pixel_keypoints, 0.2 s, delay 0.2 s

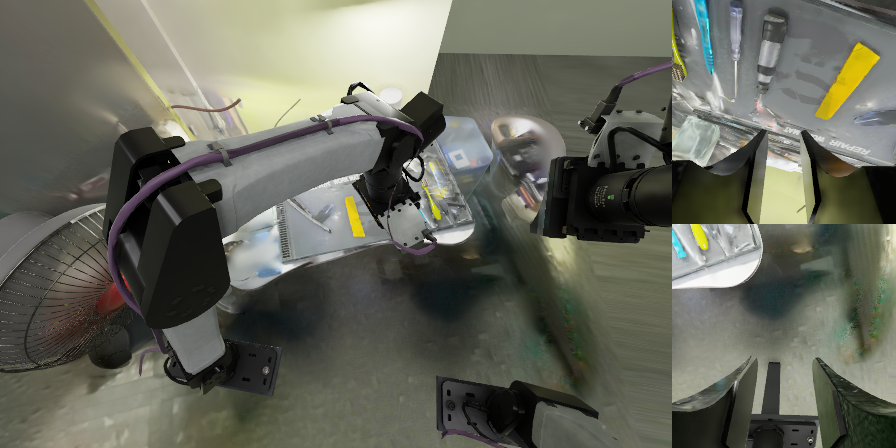R 325 2 397, 13 -5 99, 99 7 -13, 45. L 88 -58 549, 23 34 91, -87 48 4, 27. Camera 564, -8 -44 -90

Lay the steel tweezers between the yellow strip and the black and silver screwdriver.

R795511501694500500739504501 L496406471499471467521449476
